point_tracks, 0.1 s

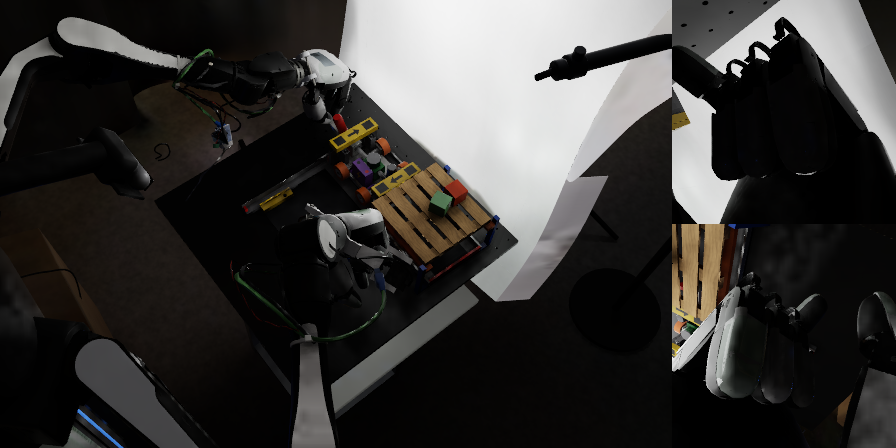R 35 104 1075, -13 75 65, -36 57 -74, 25, tips 37 96 70, 38 46 75, 23 74 6, 39 72 -7, 54 70 -20. L -7 -215 1400, 52 75 40, 66 -65 37, 0, tips 37 -87 69, 35 -60 71, 19 -74 13, 34 -73 0, 48 -73 -14. Camera 1142, 0 -51 -86
0: (371.2, 233.8, 0.997)
1: (363.2, 282.0, 1.092)
2: (353.4, 300.5, 1.059)
3: (0.037, 0.096, 0.070)
4: (0.038, 0.046, 0.075)
5: (0.023, 0.074, 0.006)
6: (0.039, 0.072, -0.007)
7: (0.054, 0.070, -0.020)
10: (300.0, 67.7, 1.353)
11: (335.6, 114.8, 1.404)
12: (329.0, 120.7, 1.396)
13: (0.037, -0.087, 0.069)
14: (0.035, -0.060, 0.071)
15: (0.019, -0.074, 0.013)
16: (0.034, -0.073, 0.000)
17: (0.048, -0.073, -0.014)

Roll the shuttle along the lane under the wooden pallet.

0: (371.0, 233.8, 0.998)
1: (363.8, 280.9, 1.094)
2: (352.7, 302.0, 1.056)
4: (0.038, 0.047, 0.074)
10: (312.1, 80.8, 1.338)
11: (347.5, 128.9, 1.386)
12: (340.8, 134.7, 1.378)
16: (0.034, -0.073, -0.001)
